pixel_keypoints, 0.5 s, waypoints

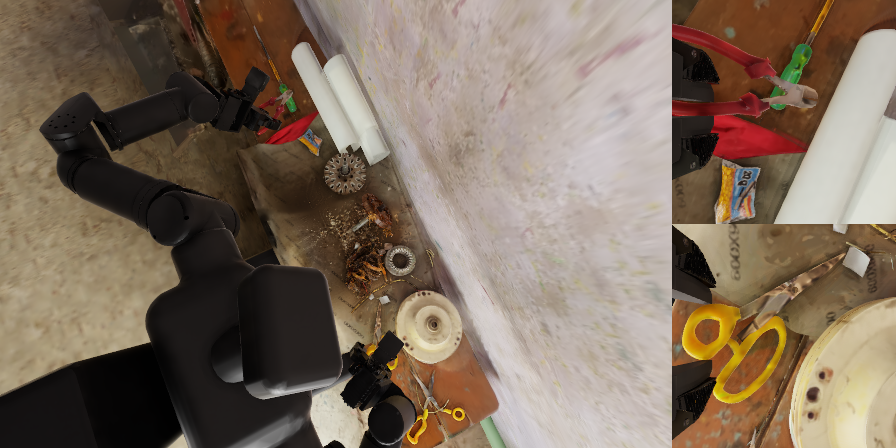R 108 391 1035, 21 11 97, 76 61 -23, 51. L -203 -330 1120, 31 -18 93, 79 59 -15, 13. Camera 1130, 0 -19 -98

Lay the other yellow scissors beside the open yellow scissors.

R531716499532692495540703504 L423315525434316526429317523
